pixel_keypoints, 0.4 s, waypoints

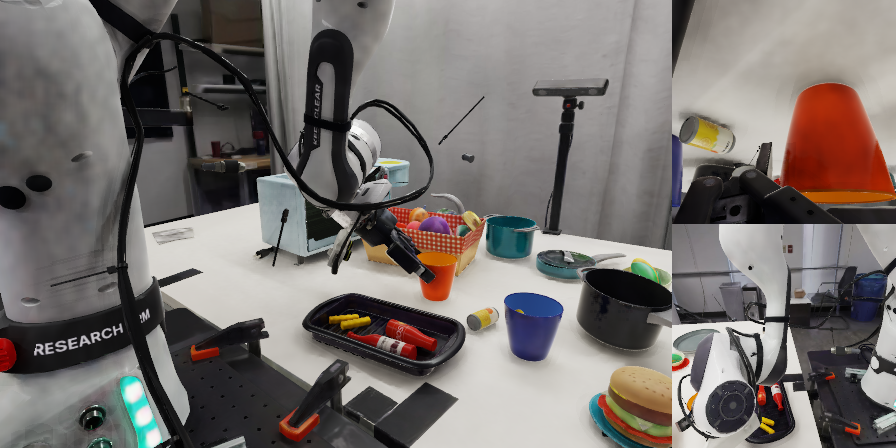R 180 91 788, 76 65 12, 7 -26 96, 88. Camera 360, -4 -96 -27

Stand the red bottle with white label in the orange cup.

R519476449564558446566532434
